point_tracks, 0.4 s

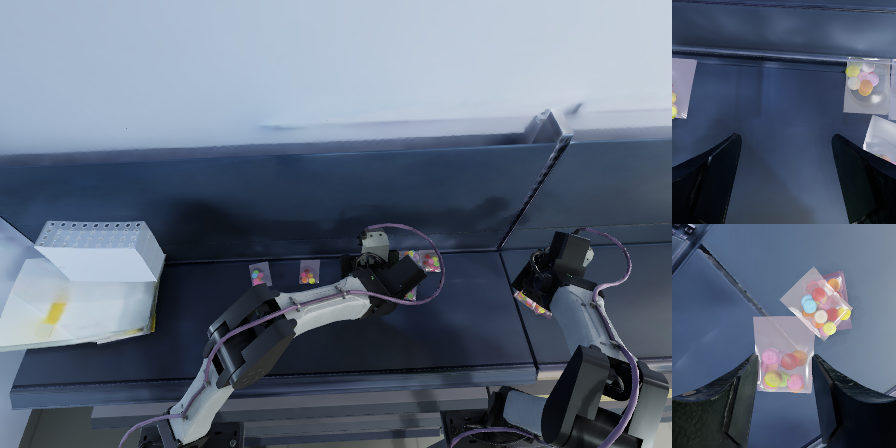R 452 154 897, 35 5 93, 76 56 -32, 46. L 72 127 949, -11 -31 94, 99 -9 9, 79. Camera 914, -1 -57 -82
0: (539.1, 297.3, 0.785)
1: (518.9, 282.1, 0.907)
2: (545.4, 300.0, 0.886)
10: (376.1, 300.3, 0.836)
11: (385.6, 273.8, 0.953)
12: (345.5, 278.1, 0.944)

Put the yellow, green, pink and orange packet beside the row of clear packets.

0: (526.2, 299.0, 0.782)
1: (502.2, 284.8, 0.904)
2: (524.7, 296.2, 0.893)
10: (348.4, 295.2, 0.824)
11: (361.4, 267.1, 0.941)
12: (320.1, 273.1, 0.932)
